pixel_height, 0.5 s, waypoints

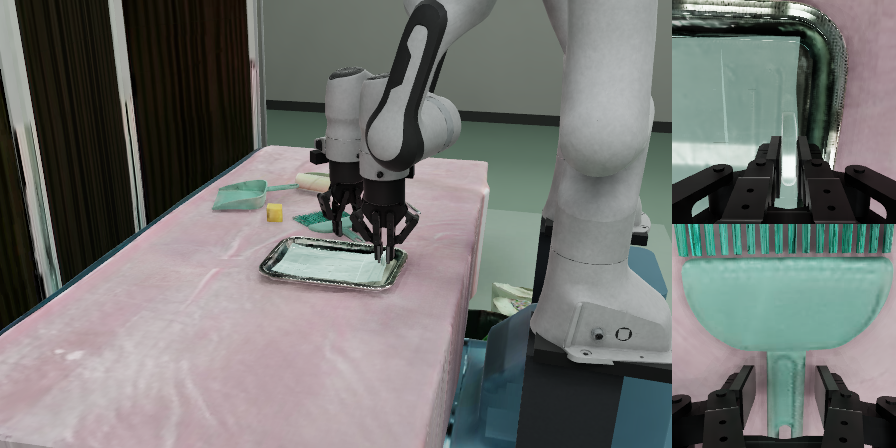R 21 564 1355, 0 100 0, 85 0 52, 37. L 87 538 1162, 2 100 0, 97 -2 -23, 9. Camera 582, 0 38 92, 100 1 0

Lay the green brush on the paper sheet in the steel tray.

R347226018500500500501 L386252046501502504491
